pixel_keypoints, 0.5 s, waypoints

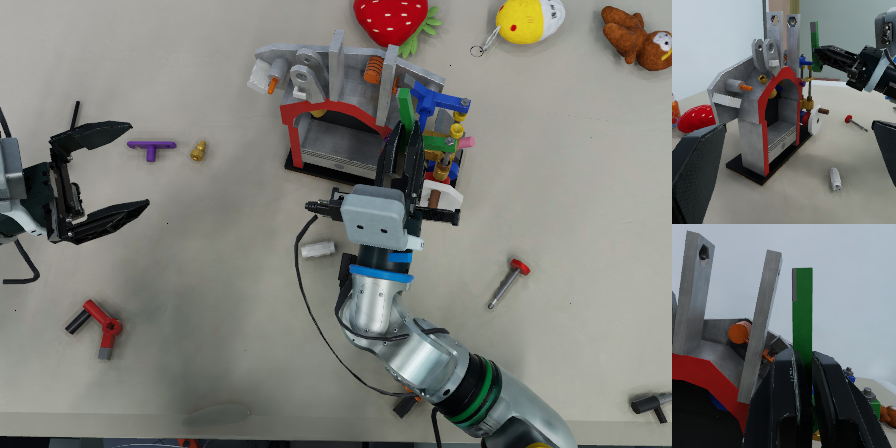R 66 -84 527, 18 -98 5, 93 15 -32, 9. L -197 -55 539, 94 -35 1, 33 88 -34, 81. Camera 663, 0 -36 -93

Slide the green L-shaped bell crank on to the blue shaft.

R554546494567353489588357495 L176479500306487499284346501
